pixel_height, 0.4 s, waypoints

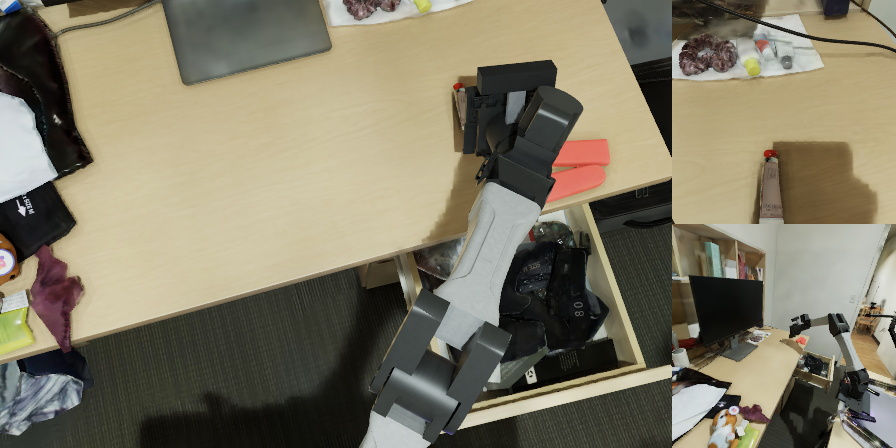R 222 915 425, -6 56 83, 99 -3 10, 50. Camera 999, 0 96 28, 100 0 0

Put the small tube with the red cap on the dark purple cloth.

R466100031496499503499
